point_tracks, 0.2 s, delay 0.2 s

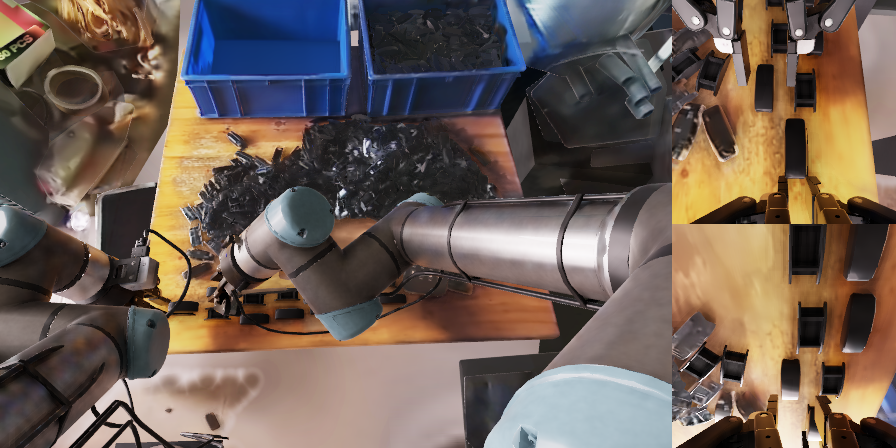R -205 111 741, -54 40 74, 2 89 -46, 34. L -304 146 747, 24 43 87, 3 89 -45, 18. Camera 753, 2 -46 -89
0: (244.2, 265.8, 0.652)
1: (219.0, 273.6, 0.753)
2: (215.8, 303.6, 0.728)
10: (114.1, 286.8, 0.642)
11: (159.7, 318.7, 0.738)
12: (163.0, 297.5, 0.755)

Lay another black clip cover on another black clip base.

0: (244.5, 261.6, 0.654)
1: (219.3, 270.2, 0.754)
2: (216.2, 299.8, 0.730)
10: (114.1, 286.7, 0.642)
11: (160.4, 313.7, 0.742)
12: (162.2, 302.2, 0.751)
